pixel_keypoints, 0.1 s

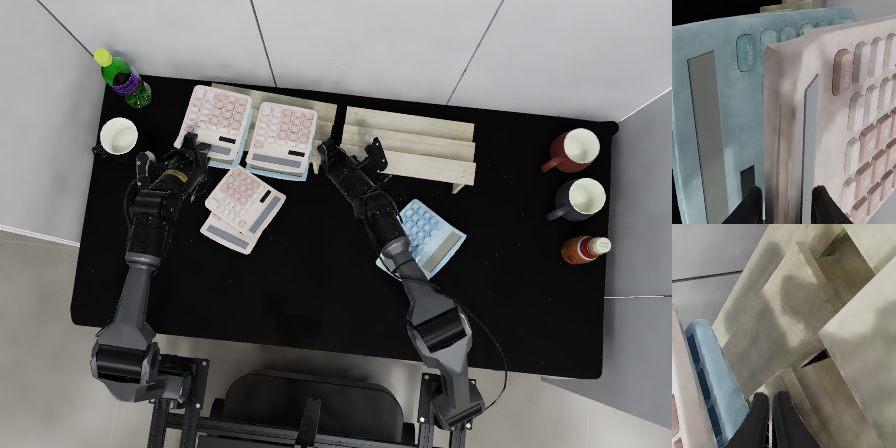R -23 -159 1295, -44 -59 68, 32 60 73, 0. L -266 -145 1222, 21 -54 82, 18 -80 -57, 15. Camera 1394, 0 -13 -99

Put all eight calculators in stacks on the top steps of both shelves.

R515434503488386505491395504 L348438516373389519372402511
